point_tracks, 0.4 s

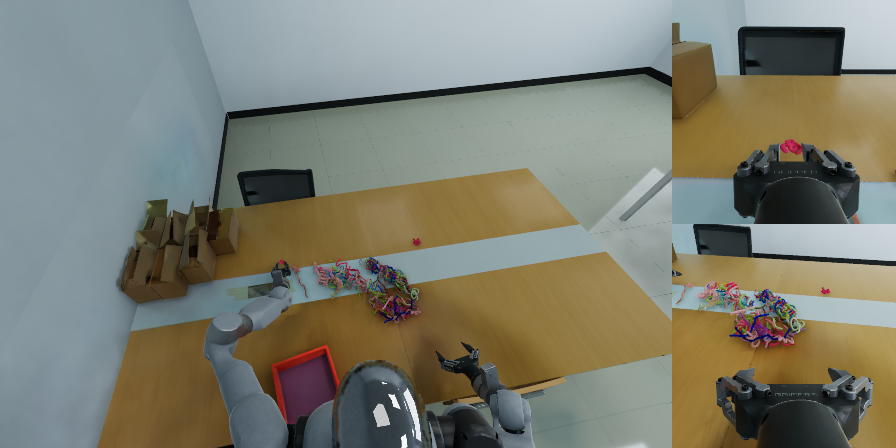R 420 457 1089, -20 -20 96, 96 -25 15, 102. L -279 196 1496, -14 -40 90, 98 -15 9, 31. Camera 1308, -3 -65 -76
0: (469.0, 368.2, 0.974)
1: (433.7, 351.5, 1.080)
2: (463.1, 341.4, 1.098)
10: (281.0, 275.4, 1.387)
11: (286.6, 261.4, 1.498)
12: (276.6, 263.0, 1.493)

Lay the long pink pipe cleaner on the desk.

0: (457.0, 361.6, 0.988)
1: (428.5, 344.2, 1.096)
2: (445.0, 337.6, 1.109)
10: (280.1, 283.0, 1.356)
11: (284.5, 268.9, 1.466)
12: (280.5, 269.3, 1.465)
